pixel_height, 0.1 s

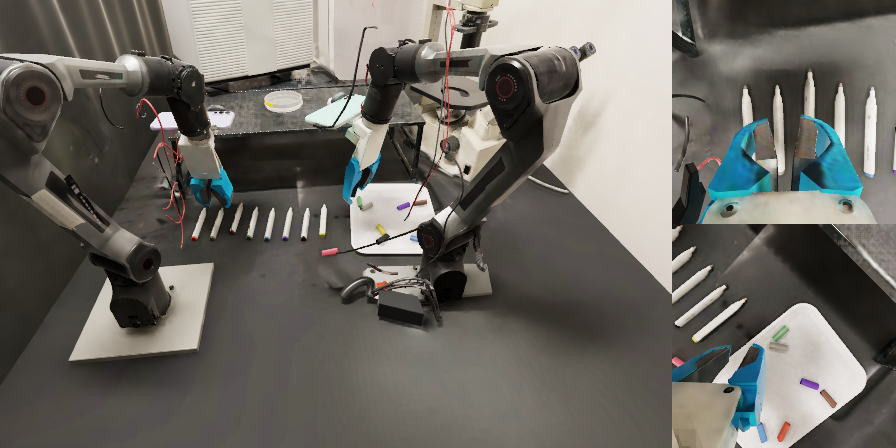R 38 493 731, -19 96 20, 72 -1 70, 28. L -269 513 722, -1 96 27, 100 1 -1, 29. Camera 569, -1 62 78, 100 1 0

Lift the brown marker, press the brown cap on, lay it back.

R365190075509437483499 L232207043494500500499
